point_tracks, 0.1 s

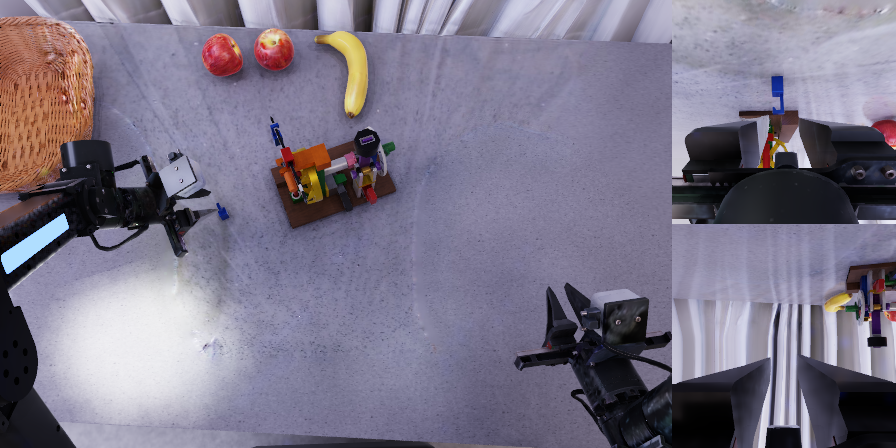R 280 89 580, -12 -71 69, -99 13 -4, 21. L -211 -34 759, 64 -9 76, -43 -86 26, 32. Camera 766, 0 -34 -94
0: (611.6, 387.3, 0.497)
1: (576.5, 293.0, 0.581)
2: (544.8, 297.4, 0.579)
10: (135.0, 207.6, 0.667)
11: (200.7, 189.7, 0.766)
12: (212.0, 216.7, 0.752)

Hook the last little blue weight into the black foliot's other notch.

0: (611.6, 387.3, 0.497)
1: (576.2, 293.1, 0.581)
2: (545.1, 297.4, 0.579)
10: (143.8, 209.3, 0.679)
11: (207.3, 192.2, 0.778)
12: (218.9, 219.0, 0.764)
